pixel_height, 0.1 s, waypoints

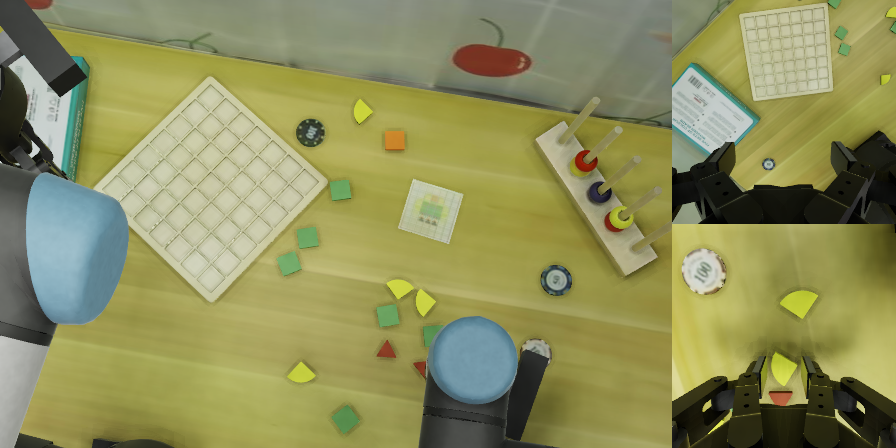R 142 986 36, 7 100 -3, -39 0 -92, 32. L -270 681 226, 2 100 0, 64 -1 -77, 85. Camera 1012, 0 97 23, 100 0 0

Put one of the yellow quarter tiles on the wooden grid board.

R452381021500498501499 L035153331
